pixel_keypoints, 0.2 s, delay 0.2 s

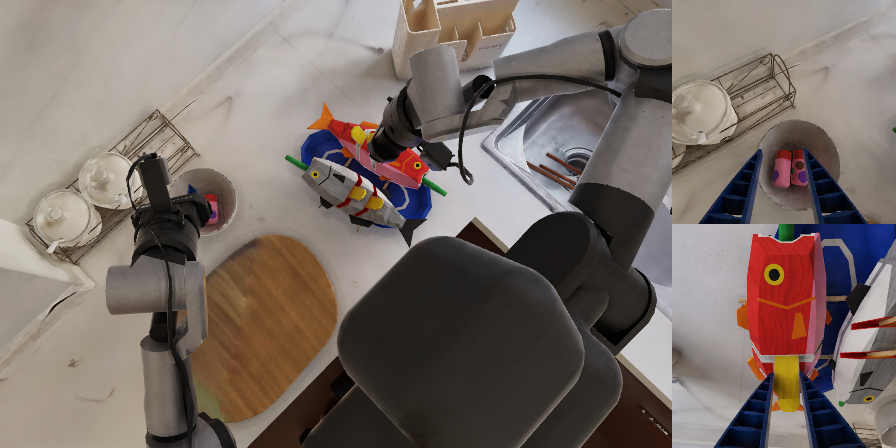R 76 -158 1019, -22 7 97, -52 84 -18, 25. L -279 -54 948, -18 -52 83, 97 -25 6, 39. Camera 1240, 0 -21 -98

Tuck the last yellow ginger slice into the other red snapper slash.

R563356504547367503537391504 L339508500361448500326462500
